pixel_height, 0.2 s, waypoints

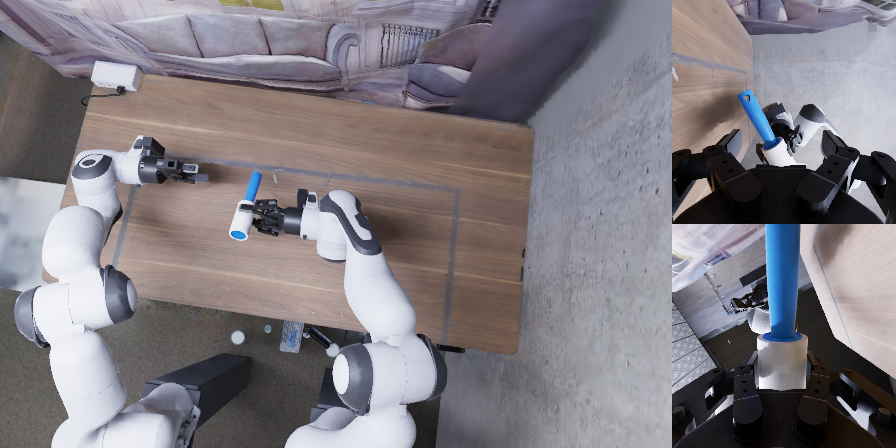R -248 1211 252, -99 2 13, -4 90 -44, 46. L -374 1203 365, 100 -1 -10, -2 -100 -1, 85. Camera 1426, 0 98 18, 100 0 0

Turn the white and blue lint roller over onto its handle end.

R259209209455501508460 L196175221499505502501
